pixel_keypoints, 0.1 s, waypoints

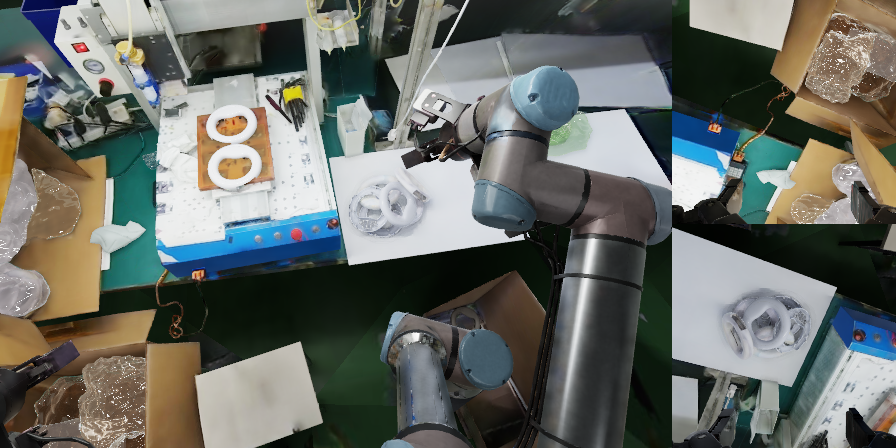R 177 -139 743, -25 3 97, -89 39 -24, 87. L -462 220 583, -25 3 97, -85 47 -23, 88. Camera 1033, 0 -42 -91

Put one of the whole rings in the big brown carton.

R628354647615390623575392616
